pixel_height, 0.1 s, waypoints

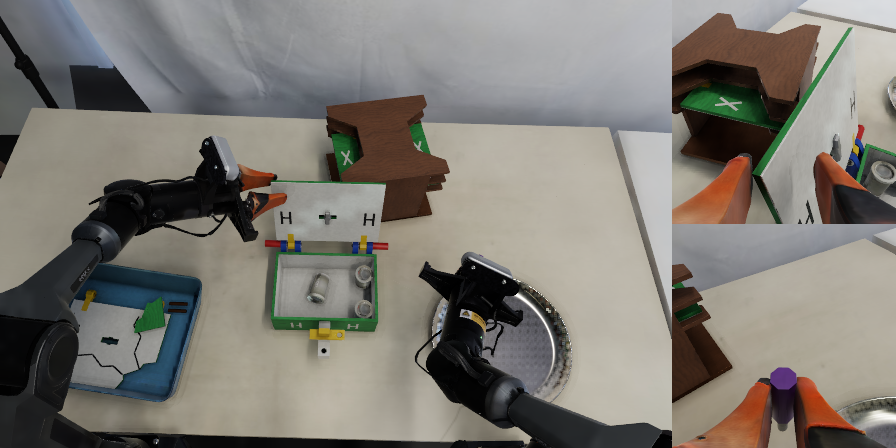R 246 702 293, 35 41 84, 89 12 -43, 12. L -88 653 404, 83 39 39, 43 -1 -90, 31. Camera 878, 2 89 46, 100 -2 0

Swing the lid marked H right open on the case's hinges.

R481268177500502495488 L274190222500501501501
